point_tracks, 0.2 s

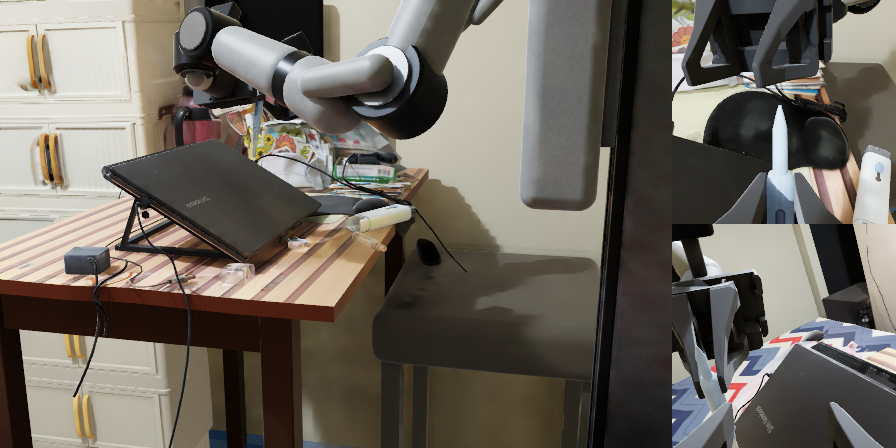R -113 -216 1252, -65 5 -76, -74 17 65, 39. L -120 -198 1166, 46 11 88, 89 -7 -45, 11. Camera 307, -1 -97 -24
0: (316.2, 97.6, 1.343)
1: (279.7, 86.8, 1.233)
2: (255.0, 96.9, 1.271)
10: (209.3, 71.9, 1.061)
11: (265.5, 92.9, 1.159)
12: (248.6, 95.7, 1.173)

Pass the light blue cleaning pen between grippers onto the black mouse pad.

0: (312.7, 98.3, 1.319)
1: (279.9, 83.9, 1.206)
2: (252.2, 94.3, 1.241)
10: (201.5, 65.9, 1.075)
11: (252.6, 72.8, 1.179)
12: (241.8, 75.8, 1.188)
